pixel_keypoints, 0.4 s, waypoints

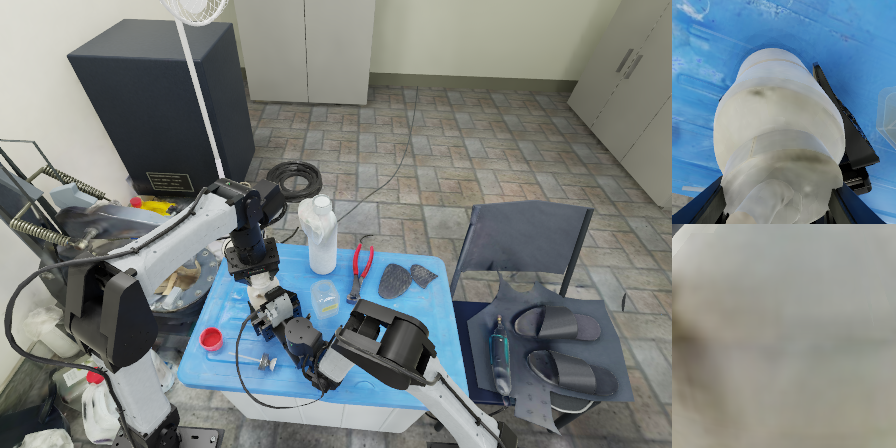R -175 181 835, -60 -57 55, 80 -47 38, 73. L -170 120 758, 2 67 74, 96 -23 18, 44. Camera 791, 2 -69 -72

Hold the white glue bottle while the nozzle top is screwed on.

R455664500419618510438600491 L413532502436585488411578515
